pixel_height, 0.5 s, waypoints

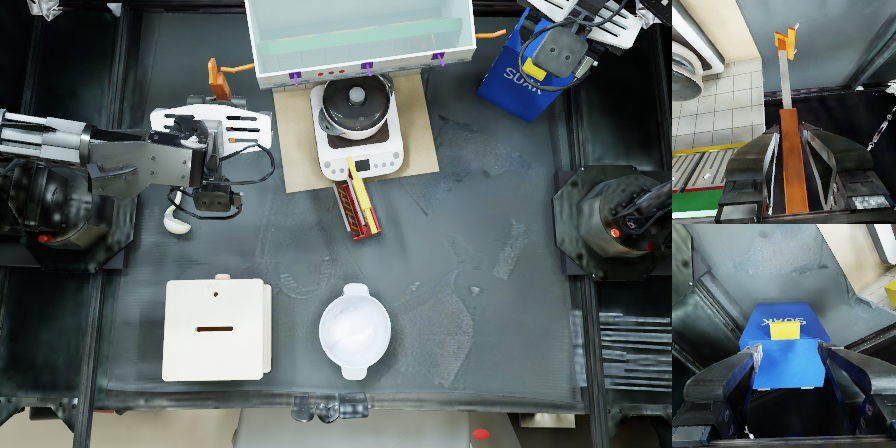R 313 657 390, -4 100 -4, -86 -1 51, 55. L -158 664 311, -1 77 64, -100 -3 1, 17. Camera 870, 0 98 20, 100 0 0

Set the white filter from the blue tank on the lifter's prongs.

R546052213500500500501 L240100202498499496483
